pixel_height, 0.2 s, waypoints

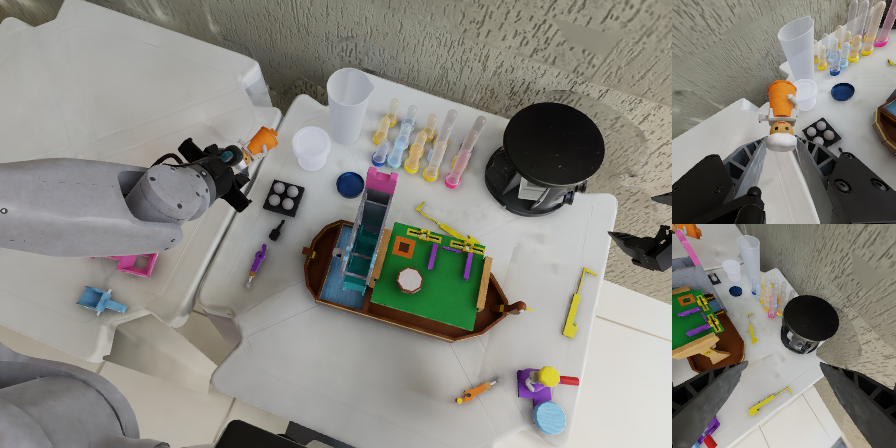R 431 607 269, -24 79 57, 80 -16 57, 82. L -178 723 423, 22 68 69, 68 40 -61, 32. Camera 897, 0 92 39, 100 0 0

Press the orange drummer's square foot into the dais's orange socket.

R637217290500500500501 L244144224504514510468
